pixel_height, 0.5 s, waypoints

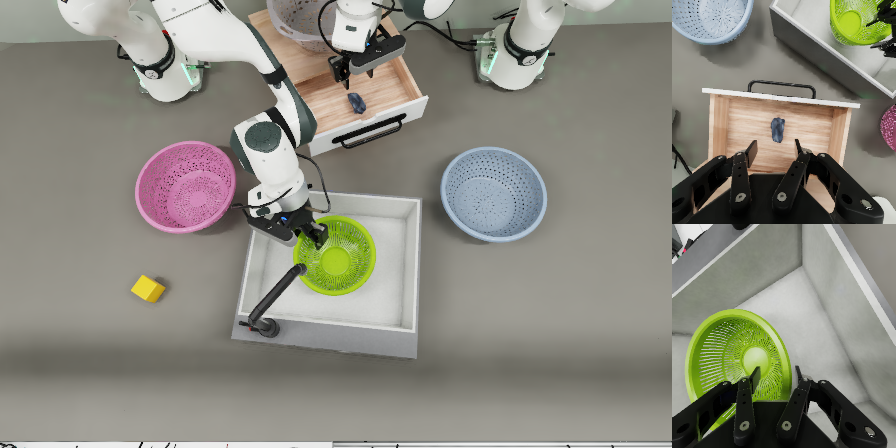R -100 952 297, 15 95 -28, -84 27 46, 59. L 25 783 651, 0 100 0, -88 0 -48, 63. Camera 1026, -3 94 34, 100 4 0

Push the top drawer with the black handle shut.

R298225145500499500530 L360086247504528512437
